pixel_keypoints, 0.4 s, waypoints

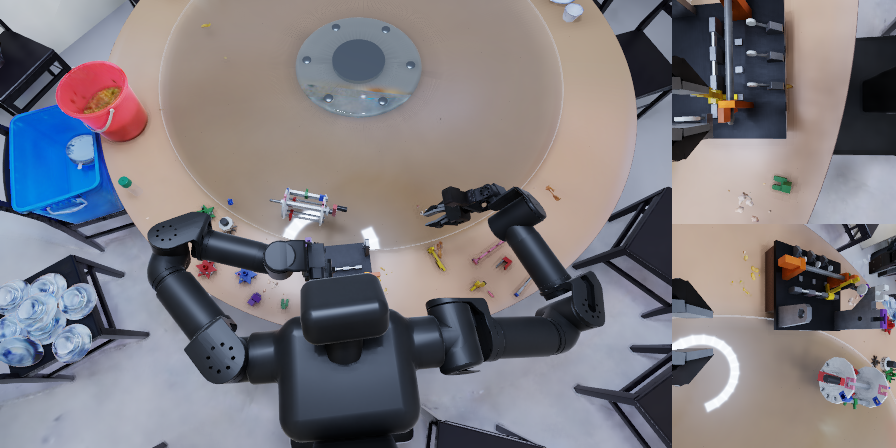R 300 -15 1096, -63 30 71, -9 -94 32, 27. L -49 160 1070, 2 29 96, -100 9 -1, 27. Camera 1258, -2 -33 -94

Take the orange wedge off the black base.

R627474500595505499592481501 L480570513474582510491580510
